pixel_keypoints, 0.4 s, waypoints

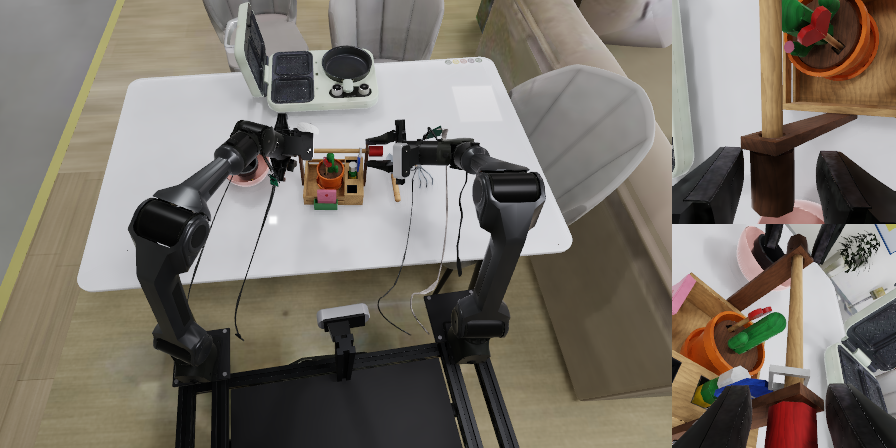R 89 -178 947, -89 -9 44, -7 -94 -33, 38. L -109 -180 948, 23 -6 97, -6 100 7, 38. Camera 885, -1 -50 -87

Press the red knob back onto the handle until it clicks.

R593393494546411501545372498 L432379482450405485451374485
